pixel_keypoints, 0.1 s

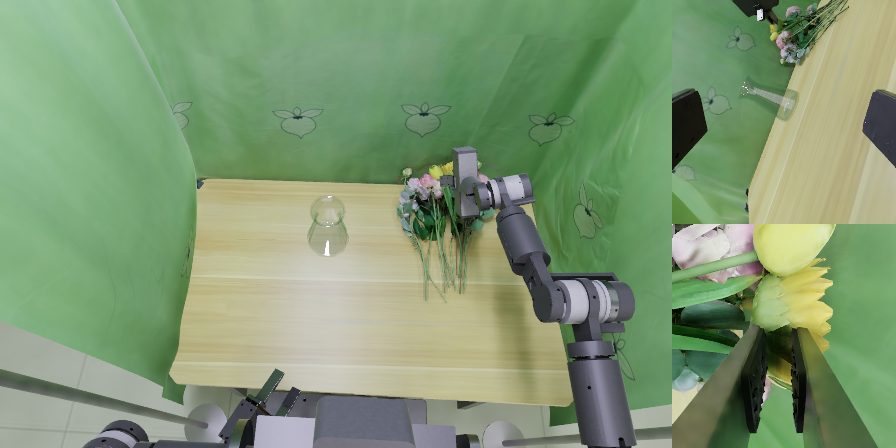R 317 -129 1263, 8 -25 97, -11 -96 -24, 11. L -111 357 1072, 51 -74 44, 33 64 70, 86. Camera 1246, 1 -43 -90

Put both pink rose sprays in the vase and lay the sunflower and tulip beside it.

R628435493620427492620415493 L419815500459754500440725500
